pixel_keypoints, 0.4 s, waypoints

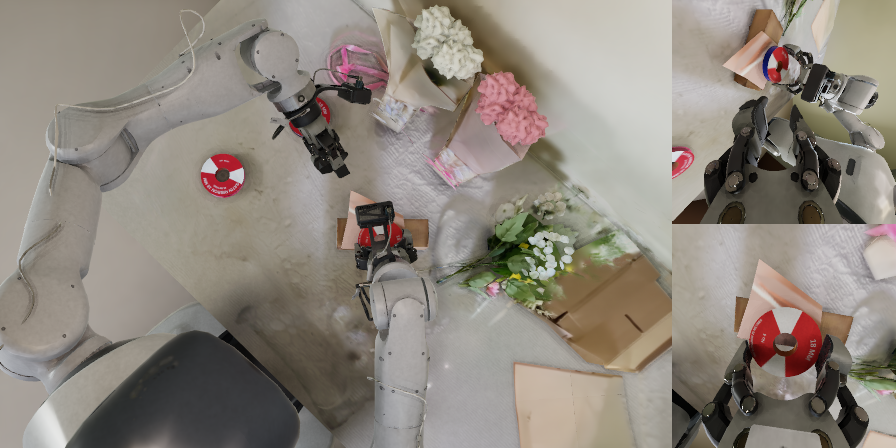R 89 38 1283, -9 -38 92, 99 -16 3, 94. L 4 -102 1173, 47 72 52, 40 35 -84, 27. Camera 1368, 0 -13 -99

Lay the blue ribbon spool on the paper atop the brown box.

R555556506522522505567511505 L470338500509423498496410502
